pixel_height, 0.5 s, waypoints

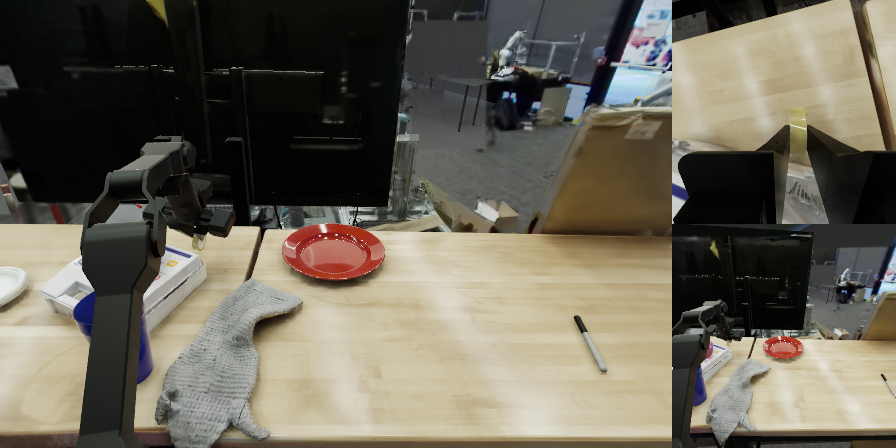R -310 432 710, -5 91 41, 99 11 -13, 11. Camera 510, 2 48 88, 100 -3 0

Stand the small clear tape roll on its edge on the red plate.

R206222116506512493489
